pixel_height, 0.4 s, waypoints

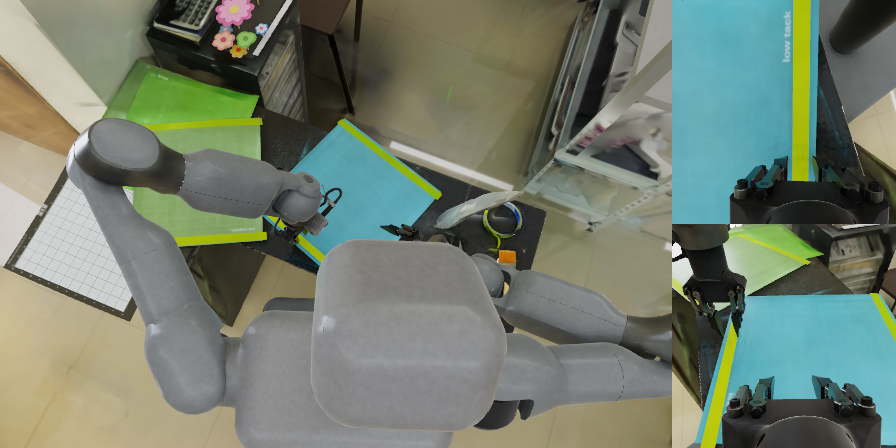R 112 1108 333, -56 67 49, 66 0 75, 45. L -77 1182 347, 0 100 -1, -65 0 -76, 29. Camera 1209, 1 95 31, 100 -1 0

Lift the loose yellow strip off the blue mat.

R378235101 L301239010500501501499
